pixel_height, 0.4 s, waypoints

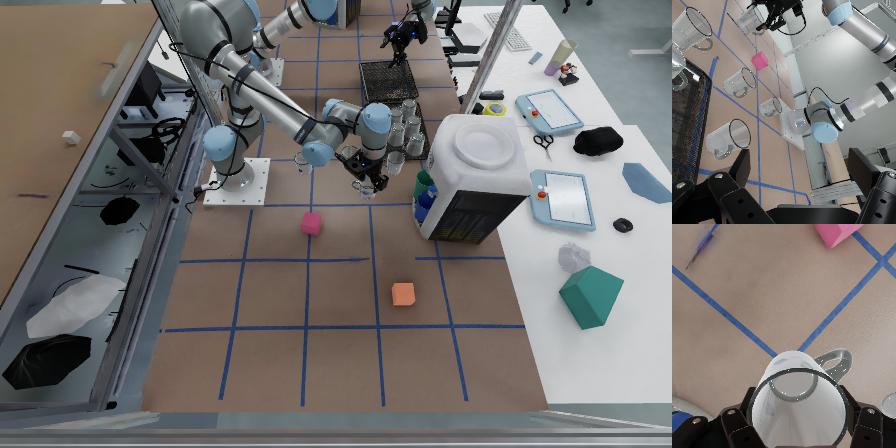R 101 853 624, -1 100 0, -67 -1 74, 73. L 195 735 1192, -62 23 -75, -47 -88 12, 87. Camera 1004, -2 88 48, 100 2 0

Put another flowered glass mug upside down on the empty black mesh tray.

R362181172500500500460 L383051286472501508501
